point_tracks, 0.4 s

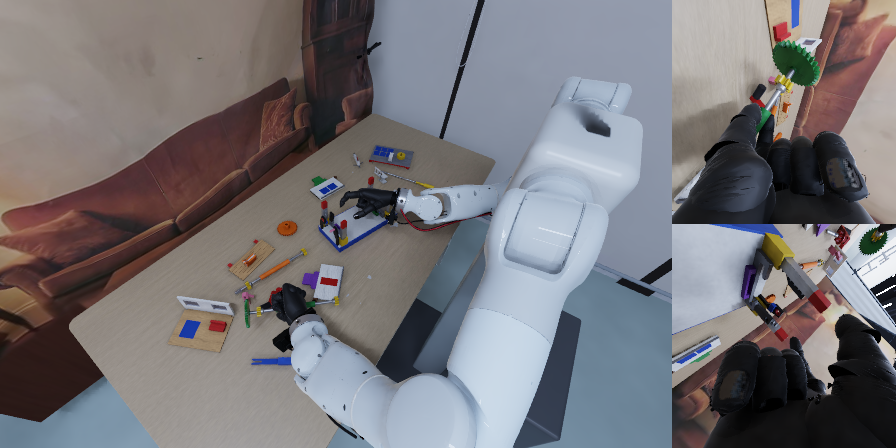R 46 -35 976, -80 51 -32, 59 57 -58, 57, tips -8 -115 196, -4 -184 200, -6 -136 119, 4 -135 105, 26 -135 103. L -151 230 817, -39 48 78, -18 -88 45, 13, tips 22 141 187, 22 165 183, -2 143 106, 14 142 90, 39 133 86. Camera 843, 0 -67 -75
0: (378.2, 195.6, 1.014)
1: (343.0, 206.9, 0.998)
2: (357.7, 219.9, 0.954)
3: (-0.008, -0.115, 0.196)
4: (-0.004, -0.184, 0.200)
5: (-0.006, -0.136, 0.119)
6: (0.004, -0.135, 0.105)
7: (0.026, -0.135, 0.103)
10: (292.8, 296.0, 0.722)
11: (279.8, 303.0, 0.824)
12: (281.0, 315.1, 0.809)
13: (0.022, 0.141, 0.187)
14: (0.022, 0.165, 0.183)
15: (-0.002, 0.143, 0.106)
16: (0.014, 0.142, 0.090)
17: (0.039, 0.133, 0.086)

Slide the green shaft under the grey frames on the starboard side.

0: (375.1, 164.6, 0.997)
1: (338.4, 180.2, 1.011)
2: (359.3, 195.8, 0.947)
3: (-0.029, -0.097, 0.197)
4: (-0.023, -0.206, 0.203)
10: (307.0, 260.2, 0.732)
11: (292.5, 274.3, 0.829)
12: (293.8, 281.2, 0.821)
14: (0.022, 0.165, 0.184)
